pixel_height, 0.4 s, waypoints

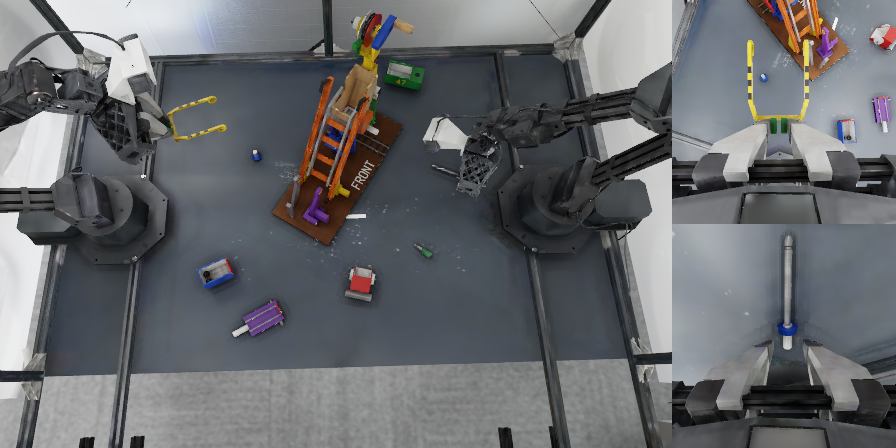R 298 936 406, 9 99 -4, 41 0 91, 32. L -298 670 380, 47 86 18, 35 0 -94, 18. Camera 968, -1 95 30, 100 1 0

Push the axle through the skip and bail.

R475180018500500500501 L164129299500500500482
